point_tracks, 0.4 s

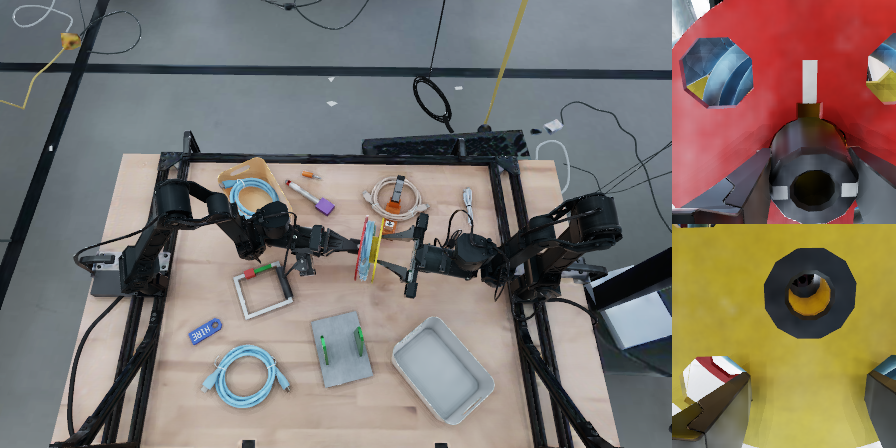R 98 54 927, -98 -18 10, -20 97 -16, 49. L 37 51 972, 98 16 -9, 6 14 99, 34. Camera 1029, 0 -42 -91
0: (437.8, 260.0, 0.915)
1: (384.6, 233.8, 0.932)
2: (378.9, 265.0, 0.921)
10: (300.3, 237.7, 0.983)
11: (352.6, 247.6, 0.999)
12: (352.0, 245.5, 0.946)

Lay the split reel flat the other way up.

0: (437.9, 259.8, 0.915)
1: (385.2, 230.6, 0.933)
2: (378.4, 268.1, 0.920)
10: (300.3, 237.6, 0.983)
11: (352.5, 247.2, 0.991)
12: (352.1, 245.8, 0.954)
